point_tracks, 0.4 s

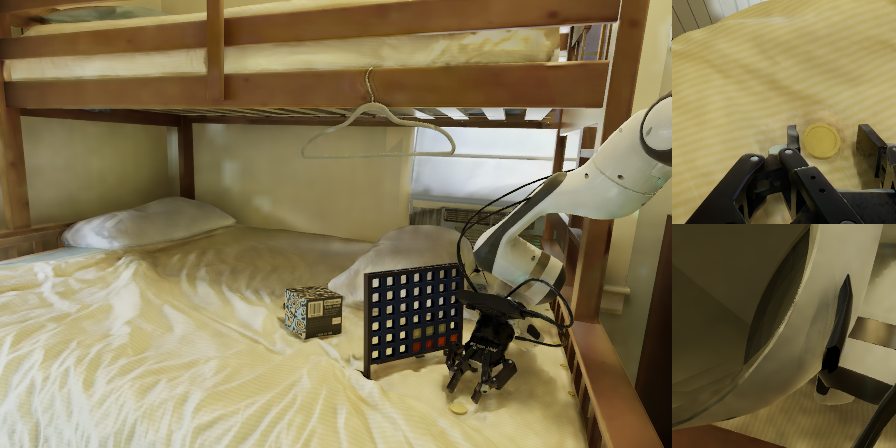R 248 327 801, -58 66 -48, -69 -8 72, 48. Camera 572, 4 -98 -19
0: (488.4, 342.6, 0.858)
1: (480.1, 398.7, 0.777)
2: (448.3, 385.6, 0.826)

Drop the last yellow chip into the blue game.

0: (486.1, 351.6, 0.850)
1: (477.4, 409.8, 0.771)
2: (445.7, 395.8, 0.819)
